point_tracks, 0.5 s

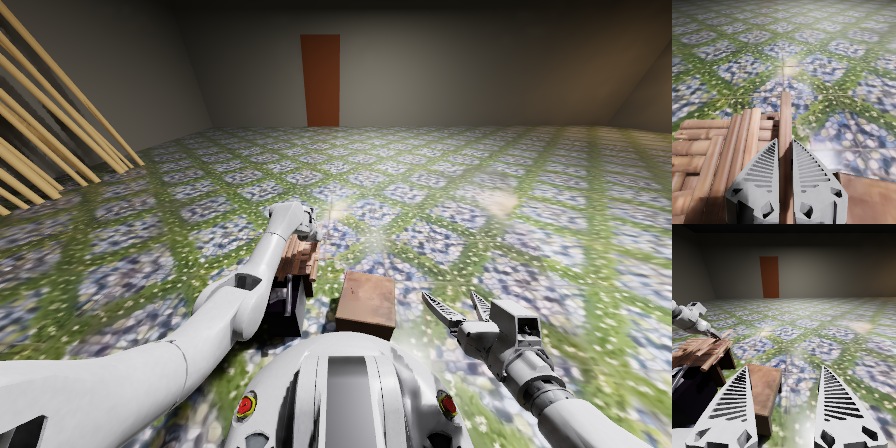R 302 194 504, 2 -21 98, 100 1 -2, 119. L -102 76 919, 4 27 96, 100 4 -6, 23. Base. Camera 987, 0 -81 -59
0: (481.9, 330.7, 0.386)
1: (422.5, 296.0, 0.505)
2: (474.9, 296.6, 0.503)
10: (311.0, 234.2, 0.803)
11: (319.6, 239.7, 0.918)
12: (310.9, 239.3, 0.920)
base: (0.000, 0.000, 0.000)

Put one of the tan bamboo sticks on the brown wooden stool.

0: (481.8, 330.7, 0.387)
1: (422.6, 296.0, 0.505)
2: (474.9, 296.6, 0.503)
10: (333.7, 247.0, 0.750)
11: (340.0, 251.5, 0.863)
12: (333.2, 250.7, 0.867)
